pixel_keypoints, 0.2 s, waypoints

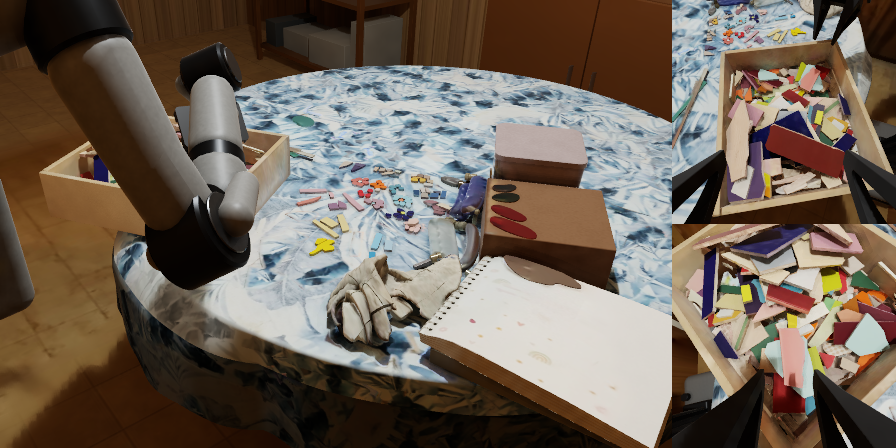R -225 -124 1048, -43 30 85, 85 -18 50, 36. L -415 -309 1155, 70 71 3, -45 47 -76, 89. Camera 605, 1 -85 -53

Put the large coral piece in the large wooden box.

R385326480345380480382374483 L223171500247256500291231500
